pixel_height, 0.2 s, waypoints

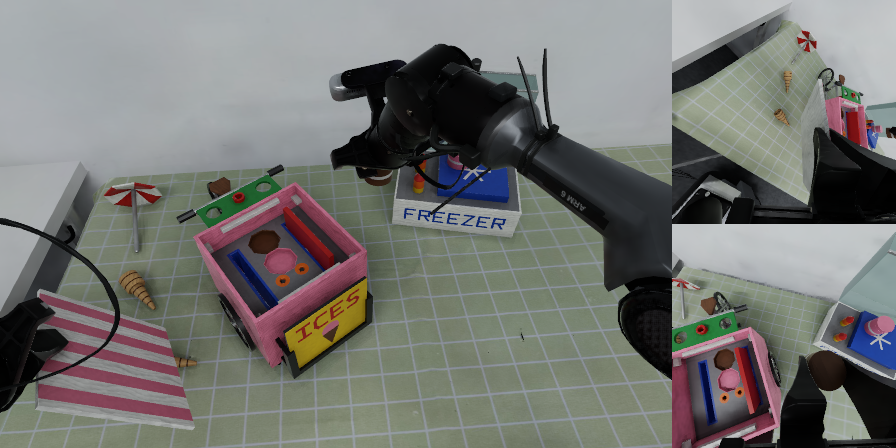R 40 400 458, -18 84 51, 95 1 31, 40. L -296 381 188, 3 72 69, 68 -53 51, 5. Camera 606, -3 75 66, 100 5 0

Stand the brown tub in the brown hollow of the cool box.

R355167213501497501496 L047345226500500500495
